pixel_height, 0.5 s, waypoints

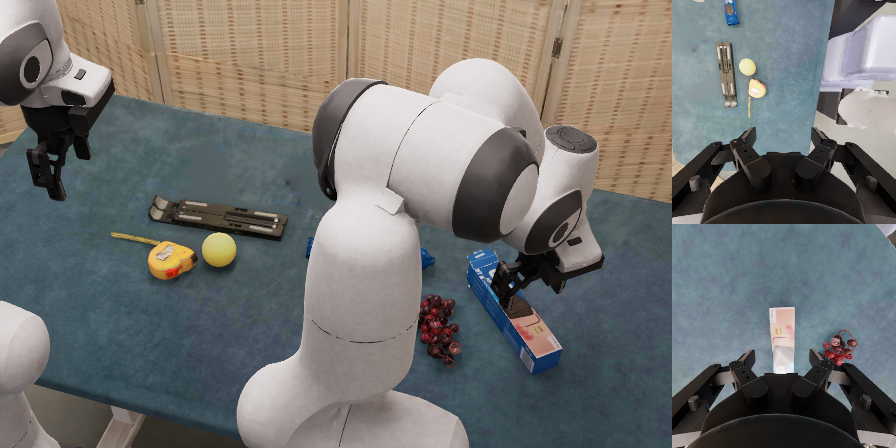R 309 1086 888, 0 100 0, -93 0 -38, 85. L -389 885 953, 2 100 -2, -21 -2 -98, 85. Camera 1194, 0 72 69, 100 0 0

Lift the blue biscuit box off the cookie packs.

R531297107500500500501
